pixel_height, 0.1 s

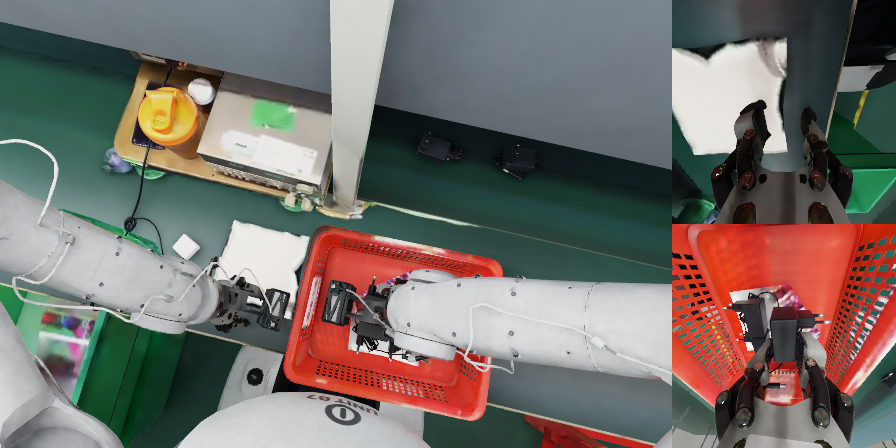R 92 804 -5, -13 99 3, 22 0 97, 30. L -174 874 -7, 29 95 -8, -25 -1 -97, 45. Camera 897, 0 98 18, 100 0 0

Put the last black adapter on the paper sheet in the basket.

R386306087500500500478 L248307023500500500501
